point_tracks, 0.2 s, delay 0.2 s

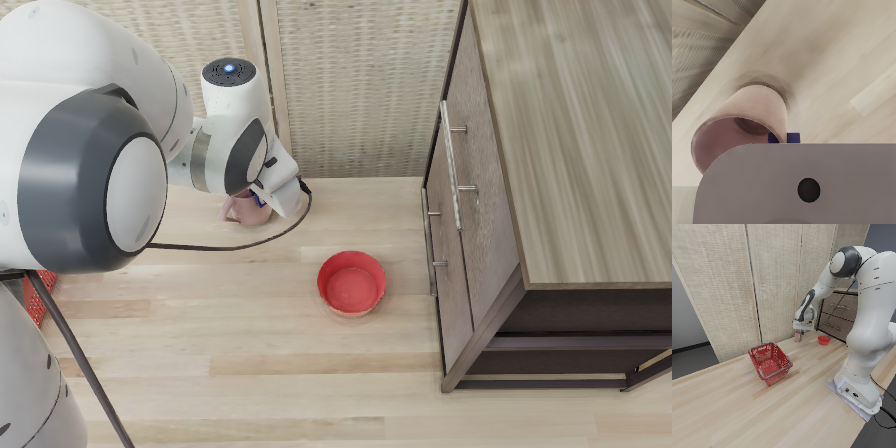R -138 -47 939, 0 51 86, 71 61 -36, 5. Camera 868, -2 -51 -86
0: (249.3, 155.6, 0.836)
1: (254.2, 193.4, 0.944)
2: (263.3, 201.6, 0.935)

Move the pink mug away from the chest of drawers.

0: (246.0, 157.7, 0.834)
1: (247.6, 190.6, 0.947)
2: (267.1, 208.4, 0.927)
